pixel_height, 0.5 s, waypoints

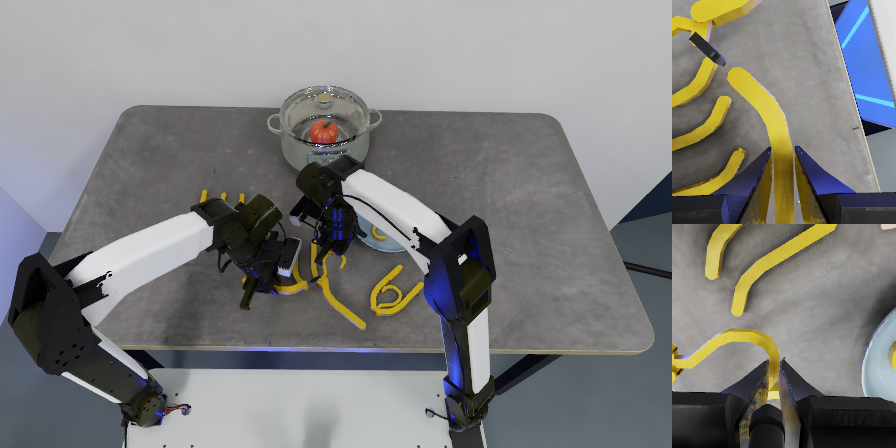R 19 740 444, 2 100 -1, 50 0 86, 6. L -111 745 360, 29 96 -7, -27 1 -96, 12. Camera 852, 1 82 57, 100 -2 0

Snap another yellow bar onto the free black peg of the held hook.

R340251112500500500494 L282285104500499499488
